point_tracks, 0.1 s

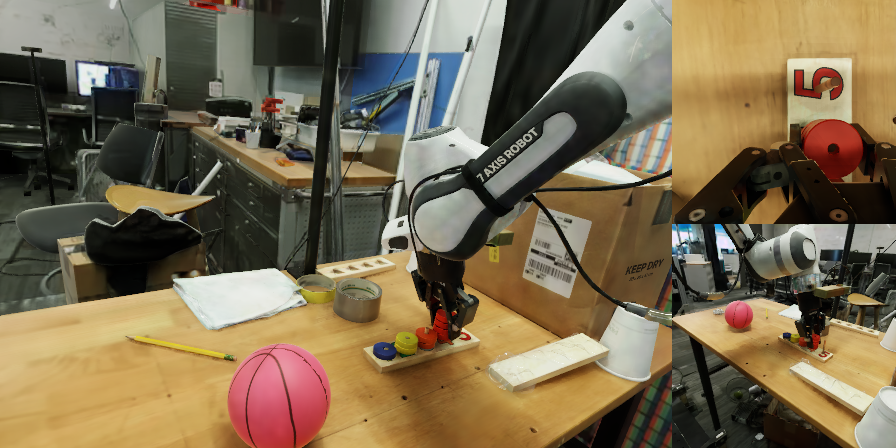R 190 177 724, 17 89 42, 48 30 -83, 36. Camera 406, 10 -95 -30
0: (441.1, 267.7, 0.674)
1: (434.9, 318.6, 0.747)
2: (457.4, 334.8, 0.701)

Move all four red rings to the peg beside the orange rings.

0: (440.3, 272.8, 0.677)
1: (435.8, 323.4, 0.748)
2: (453.6, 336.8, 0.711)
